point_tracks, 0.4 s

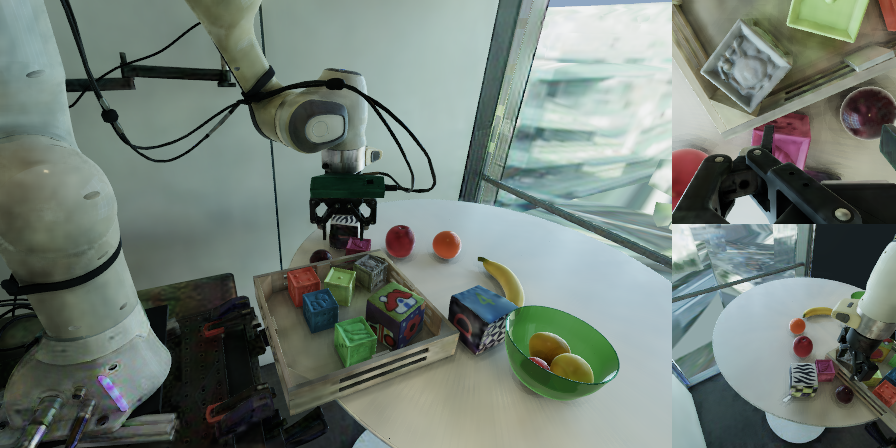R 16 30 747, 1 87 50, -100 -1 3, 78. Camera 480, 2 -88 -48
0: (343.1, 188.9, 0.687)
1: (364.6, 237.6, 0.746)
2: (321.6, 237.2, 0.749)

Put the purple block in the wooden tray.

0: (363.1, 186.0, 0.742)
1: (380.5, 234.6, 0.790)
2: (340.5, 229.9, 0.807)
